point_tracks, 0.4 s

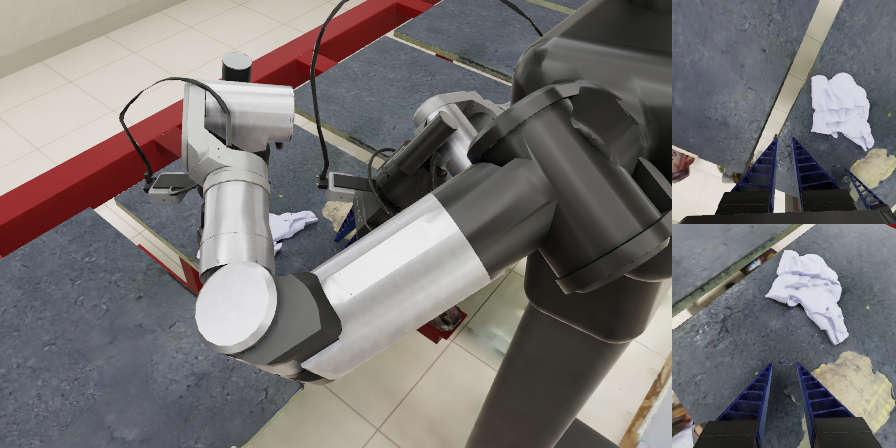R 5 38 959, -63 57 54, -7 -73 68, 37. L -164 52 833, -22 63 74, 25 -70 67, 23. Camera 745, 0 -69 -73
0: (385.2, 205.9, 0.894)
1: (340.0, 258.7, 0.939)
2: (337.5, 233.8, 0.978)
10: (234.9, 206.9, 0.744)
11: (233.3, 248.3, 0.847)
12: (222.4, 269.2, 0.819)

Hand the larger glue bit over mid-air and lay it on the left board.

0: (384.4, 208.1, 0.900)
1: (339.6, 260.4, 0.945)
2: (337.1, 235.7, 0.984)
10: (235.0, 206.9, 0.744)
11: (233.3, 248.5, 0.847)
12: (222.6, 269.0, 0.819)
